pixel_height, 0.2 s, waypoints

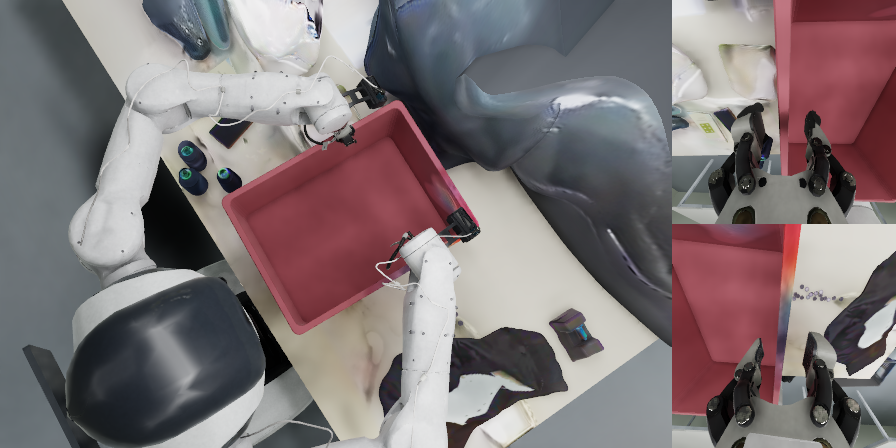R 199 1215 110, 15 98 12, 59 1 -80, 56. L 8 1230 416, 18 98 11, 50 0 -86, 53. Camera 1477, -1 99 15, 100 1 0

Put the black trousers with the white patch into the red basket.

R439269291499497499504 L341124284501501497507
